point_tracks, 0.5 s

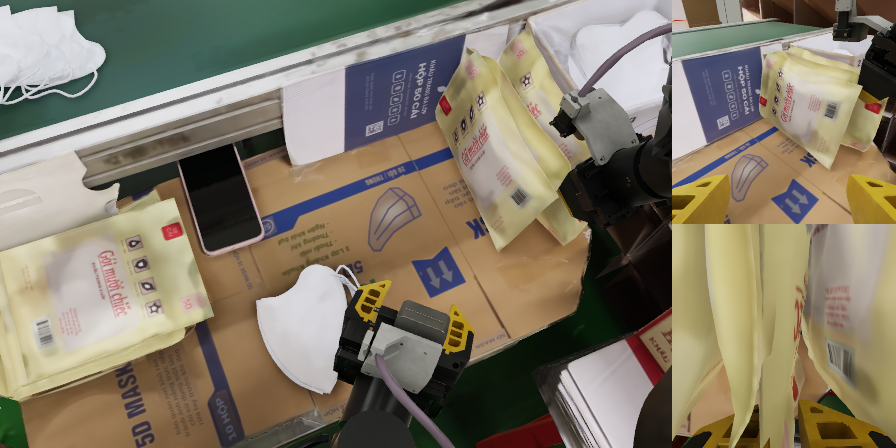R 270 -36 766, -22 12 97, 86 -45 25, 8. L 76 77 656, 36 -79 50, 93 33 -15, 59. Camera 806, 0 -42 -91
0: (651.8, 171.3, 0.650)
1: (570.1, 197.5, 0.763)
2: (590.0, 186.2, 0.770)
10: (374.4, 423.1, 0.595)
11: (456.8, 319.9, 0.650)
12: (377.5, 290.5, 0.661)

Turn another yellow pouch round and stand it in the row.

0: (654.6, 168.0, 0.645)
1: (573.8, 192.8, 0.758)
2: (589.7, 183.7, 0.764)
10: (374.6, 423.1, 0.595)
11: (457.3, 320.1, 0.650)
12: (377.4, 290.4, 0.661)
